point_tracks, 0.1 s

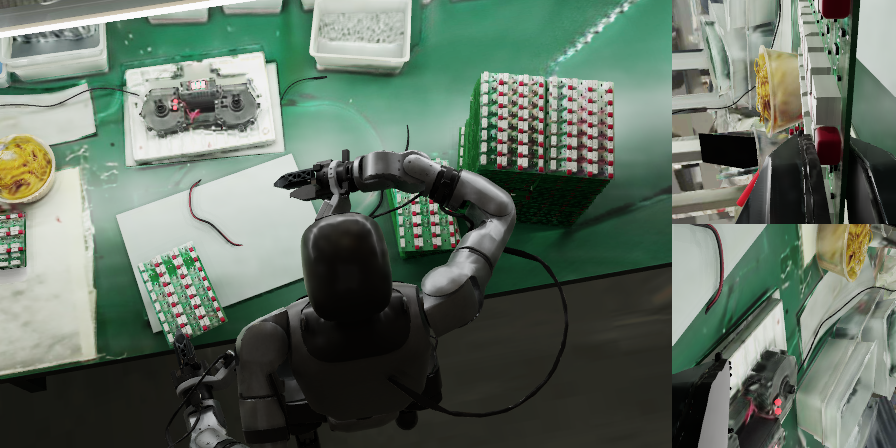R -81 -59 1419, -89 16 42, -45 -30 -84, 49. L -266 193 1432, -34 -80 49, 8 50 86, 8. Camera 1504, 0 -34 -94
0: (351.8, 176.5, 1.368)
1: (298.0, 196.0, 1.448)
2: (277.7, 182.1, 1.390)
10: (199.0, 400.2, 1.373)
11: (182.6, 339.9, 1.444)
12: (178.8, 333.7, 1.420)

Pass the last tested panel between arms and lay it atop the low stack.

0: (351.8, 176.5, 1.368)
1: (298.2, 196.1, 1.448)
2: (277.6, 182.1, 1.389)
10: (195.0, 358.9, 1.374)
11: (181.1, 296.1, 1.435)
12: (178.5, 291.8, 1.417)
